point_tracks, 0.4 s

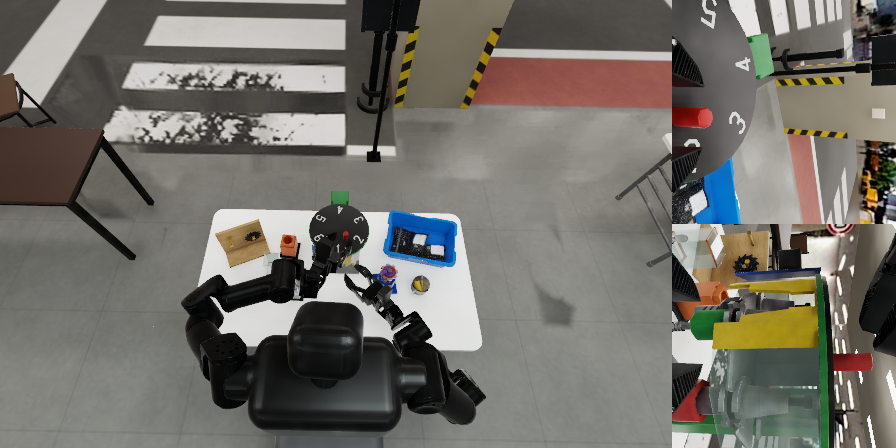R 58 184 1364, -66 -63 40, 75 -56 36, 49. L 22 54 1248, 41 -55 73, 90 38 -22, 48. Camera 1473, 1 -51 -86
0: (373.0, 293.5, 1.316)
1: (344.5, 277.0, 1.352)
2: (357.6, 266.2, 1.377)
10: (327.5, 260.2, 1.160)
11: (350.8, 242.9, 1.240)
12: (333.5, 235.5, 1.255)

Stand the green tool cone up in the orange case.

0: (370.3, 292.4, 1.327)
1: (341.6, 276.2, 1.357)
2: (354.5, 264.9, 1.382)
10: (327.6, 260.2, 1.160)
11: (350.9, 243.0, 1.240)
12: (333.5, 235.5, 1.255)
